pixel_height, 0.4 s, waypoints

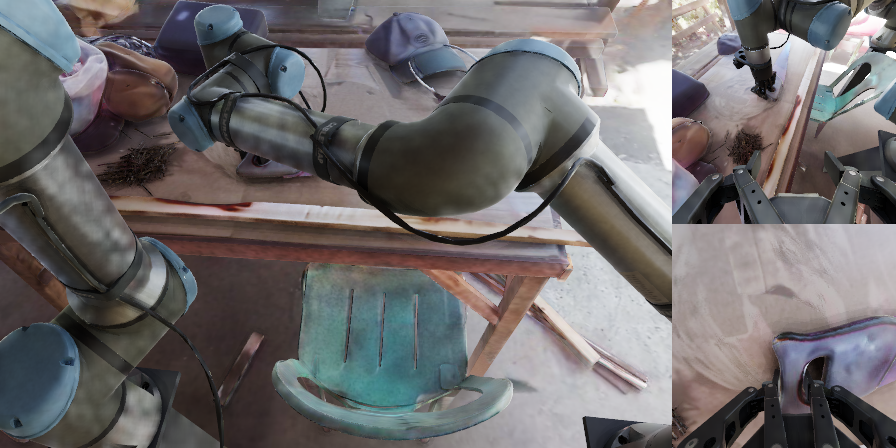R -219 736 691, 0 100 0, 95 0 -31, 35. L -483 521 536, 60 79 13, 22 0 -98, 86. Camera 750, -5 82 57, 100 6 0

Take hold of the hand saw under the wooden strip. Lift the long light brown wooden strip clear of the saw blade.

R253155021500500500512 L053144229500500500501
